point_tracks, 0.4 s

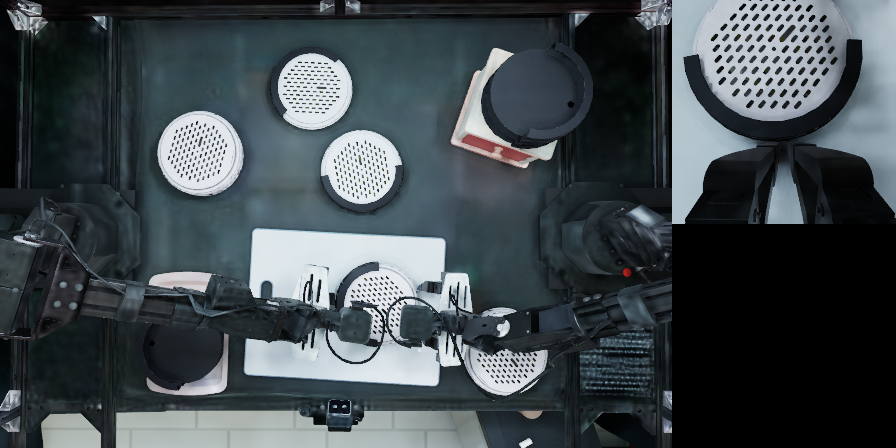R 157 150 839, -39 -2 92, -7 100 -1, 51. L -10 145 835, 41 7 91, -12 99 -2, 4. Camera 867, -1 -3 -100
0: (464.4, 319.5, 0.729)
1: (423.0, 286.4, 0.840)
2: (420.4, 325.3, 0.839)
10: (298.3, 310.3, 0.726)
11: (329.7, 310.5, 0.835)
12: (331.4, 297.2, 0.835)

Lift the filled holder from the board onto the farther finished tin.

0: (458.3, 298.4, 0.681)
1: (413.6, 267.3, 0.791)
2: (410.5, 308.2, 0.789)
10: (295.8, 288.1, 0.686)
11: (331.3, 291.7, 0.793)
12: (332.9, 277.6, 0.793)
